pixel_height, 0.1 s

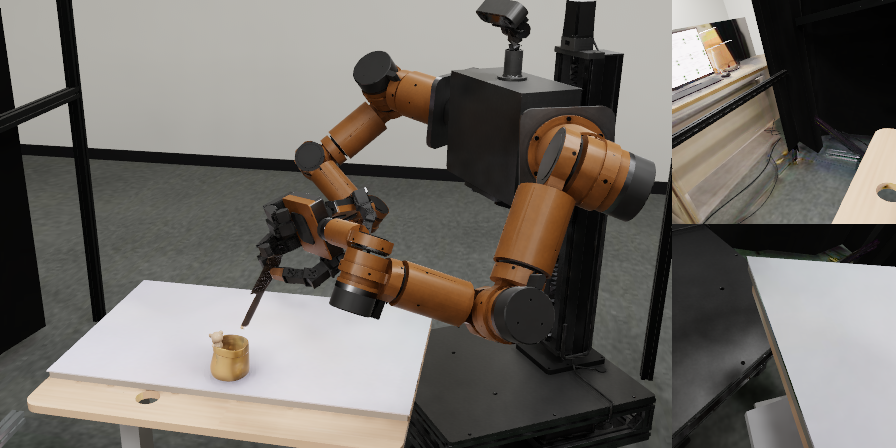R 33 746 1859, 45 63 -63, 88 -19 44, 66, tips -96 -70 152, -115 -138 154, -91 -158 152, -37 -90 42, -19 -109 35. L -147 649 1512, -74 55 -38, -63 -40 66, 0, tips -98 84 139, -84 95 132, -51 92 113, -37 91 42, -19 109 35. Camera 905, 0 34 94, 100 0 0

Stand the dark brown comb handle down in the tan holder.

R349249159500500500499t500500500i500500500m499499500r500500500l500500500 L262269256500499500499t500500500i500500501m500500500r500500499l500500499
